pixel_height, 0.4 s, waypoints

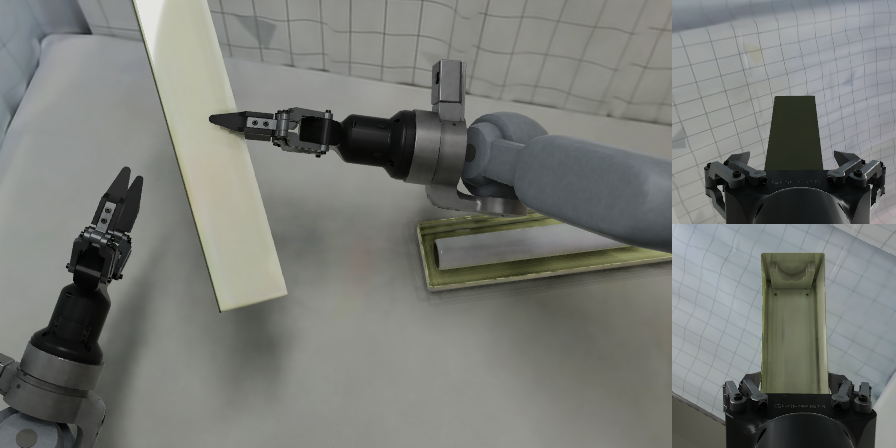R -115 717 419, -99 -13 7, -9 90 43, 77. L -198 730 371, 33 -31 89, 12 -92 -37, 101. Camera 990, 0 92 40, 100 0 0

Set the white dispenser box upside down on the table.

R210114281497504504459 L139168265503502499501
